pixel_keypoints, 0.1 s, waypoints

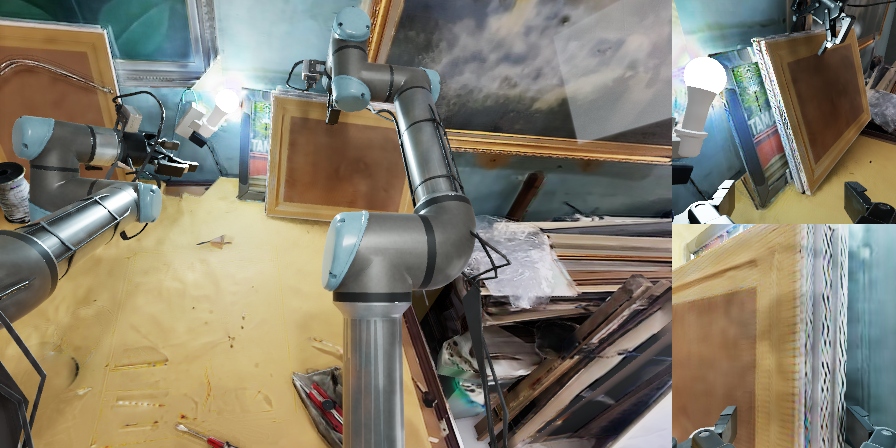R -14 -317 1076, -15 26 95, 4 -96 27, 88. L -353 -159 929, 59 -2 81, 64 62 -45, 88. Camera 840, 15 -70 -69

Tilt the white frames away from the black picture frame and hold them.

R502292510494357508495307509 L302390500363419500342382500
